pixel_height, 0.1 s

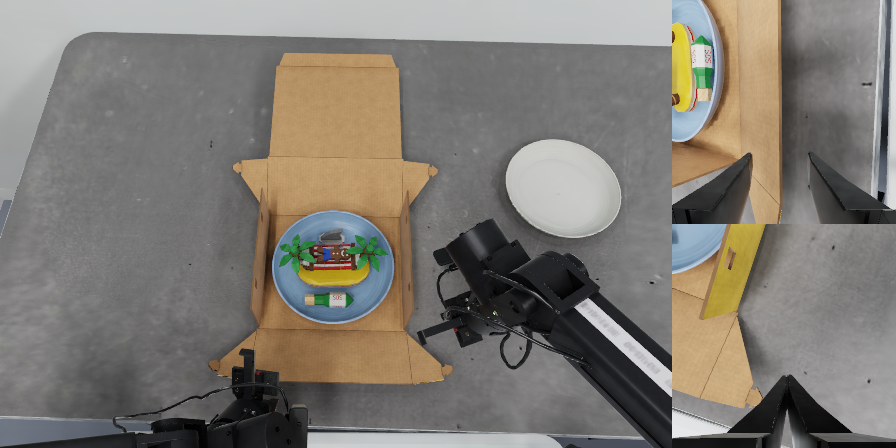R 179 729 214, -7 98 16, 94 1 34, 0. L -87 779 132, 26 79 55, -2 58 -82, 35. Camera 848, 0 89 45, 100 0 0

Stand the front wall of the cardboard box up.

R466317123504500500500 L278383054500500499501
